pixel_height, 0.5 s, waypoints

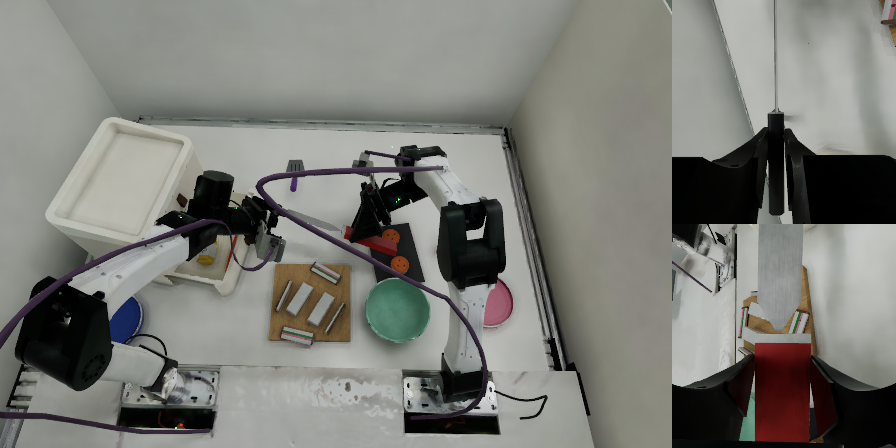R 59 827 423, -89 40 -24, 9 66 75, 50. L -119 791 451, 76 56 33, -30 75 -59, 14. Camera 963, 2 88 47, 100 -2 0

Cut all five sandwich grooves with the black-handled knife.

R355231138502500500485 L277212172500501501486
